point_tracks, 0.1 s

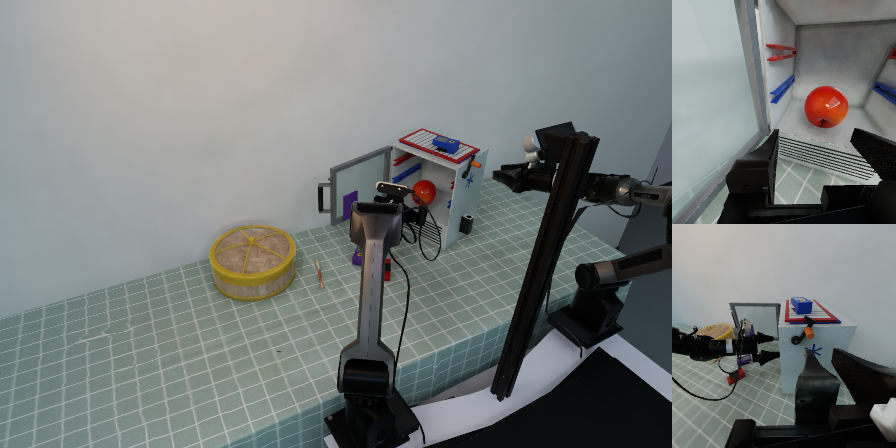R 411 -128 1176, -72 -23 65, 68 -43 60, 29. L 193 -58 1324, 42 -35 84, 90 25 -35, 98. Camera 841, 0 -82 -58
0: (551.2, 180.4, 1.098)
1: (497.2, 175.8, 1.162)
2: (506.5, 168.7, 1.191)
10: (391.4, 218.1, 1.224)
11: (425.8, 208.3, 1.303)
12: (385.5, 198.6, 1.344)

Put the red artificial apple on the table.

0: (551.2, 180.5, 1.098)
1: (497.2, 176.0, 1.162)
2: (506.5, 168.7, 1.191)
10: (400.2, 212.3, 1.240)
11: (435.4, 204.5, 1.315)
12: (395.9, 193.7, 1.361)
